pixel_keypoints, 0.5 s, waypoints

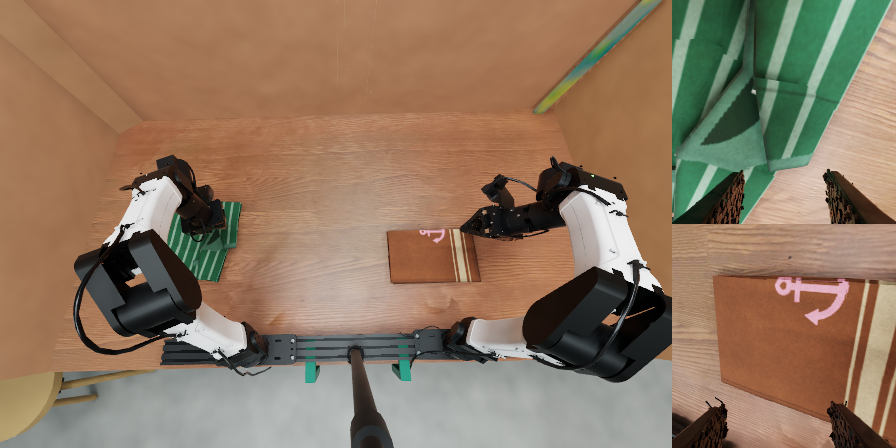R 328 15 661, -47 21 86, 88 12 46, 42. L -333 11 745, 2 36 93, 95 -30 9, 40. Camera 782, -2 -34 -94

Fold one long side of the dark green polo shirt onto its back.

R604496508551496493570510505 L358484501392503502368515500
